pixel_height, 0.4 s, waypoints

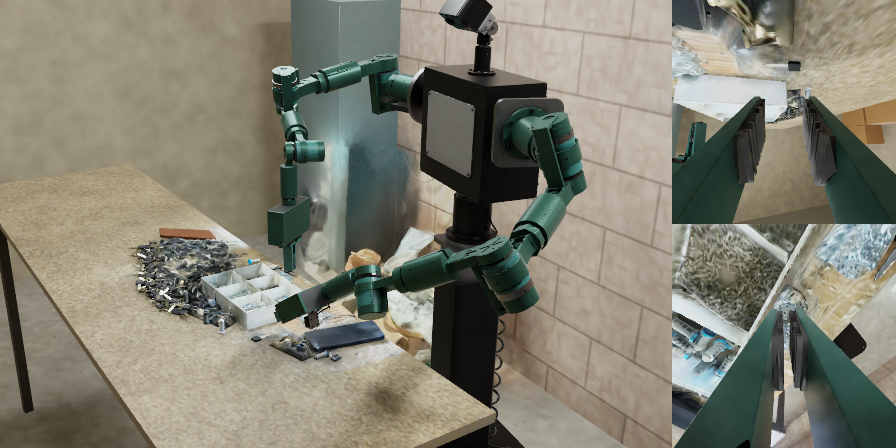R -119 780 1829, -1 100 -2, 40 2 91, 5. L -112 768 1529, -59 58 57, -71 -2 -71, 26. Camera 862, 0 34 94, 100 0 0

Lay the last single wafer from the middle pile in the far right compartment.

R257266086493447509499 L285313094500500500501
